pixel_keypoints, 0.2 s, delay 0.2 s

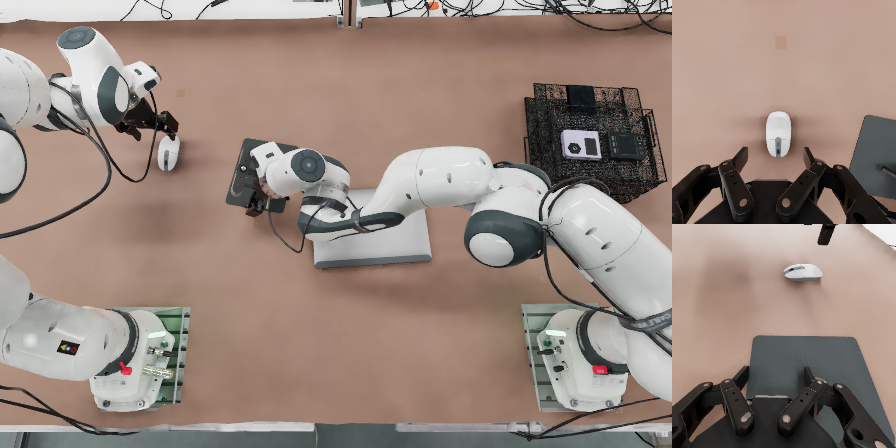R -233 -88 1105, -52 9 85, 23 -95 24, 88. L -480 -230 1074, 1 33 94, 100 0 -1, 88. Camera 1022, -1 -32 -95

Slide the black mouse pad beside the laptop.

R441432515421473514430421516 L301333500342373500303373500
